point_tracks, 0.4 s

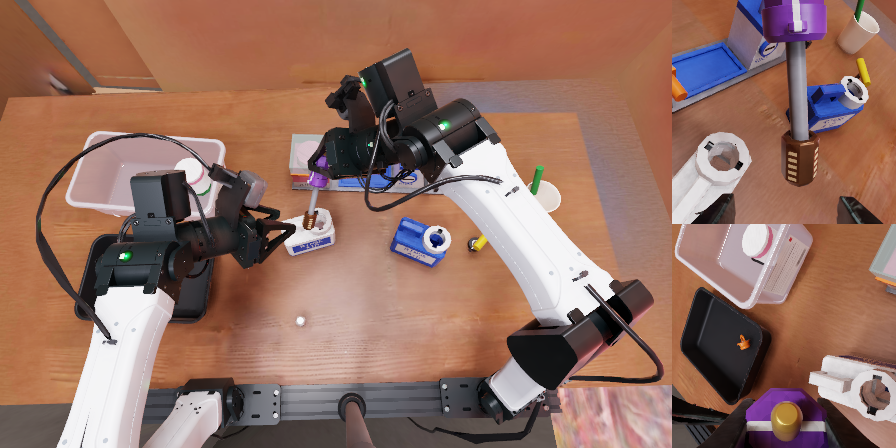R -24 -96 588, -70 8 71, 70 -12 70, 26. L -89 -3 595, 75 -19 63, 63 49 -60, 43. Camera 801, -1 -35 -94
0: (379.8, 146.6, 0.502)
1: (310.1, 164.1, 0.572)
2: (331.4, 163.9, 0.604)
10: (208.3, 238.3, 0.519)
11: (291.4, 232.0, 0.576)
12: (270.3, 212.7, 0.614)

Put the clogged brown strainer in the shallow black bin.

0: (374.5, 147.4, 0.513)
1: (314.2, 164.8, 0.594)
2: (323.5, 165.0, 0.608)
10: (212.3, 240.8, 0.532)
11: (293.2, 234.2, 0.589)
12: (271.3, 218.3, 0.630)
